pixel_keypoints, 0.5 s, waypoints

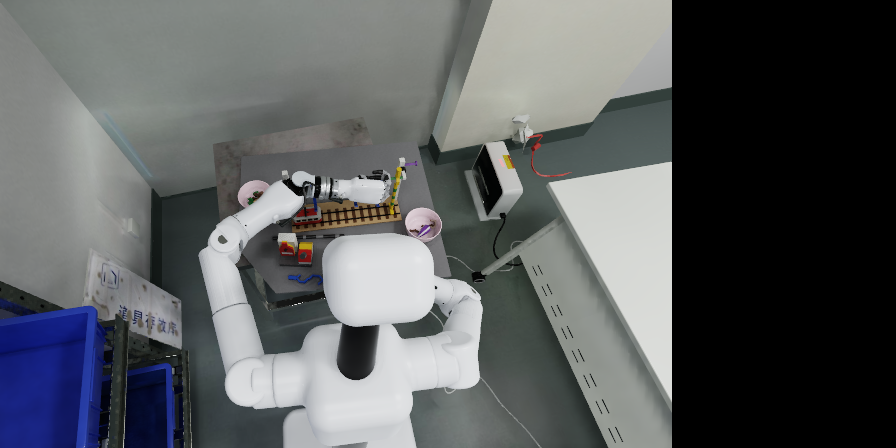R 6 148 1169, -22 68 70, -75 -57 32, 14, tips -38 131 187, -45 165 207, -50 121 152, -70 125 143, -91 131 136. L 131 -124 1096, 55 -36 75, 78 53 -33, 12, tips 22 104 201, 22 153 212, 33 118 159, 55 122 155, 77 127 151. Camera 1124, -2 -48 -88

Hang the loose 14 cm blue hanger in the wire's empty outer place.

R511534500507576499497564501t500500500i500500500 L522449508545434509541429506t500500500i500500500
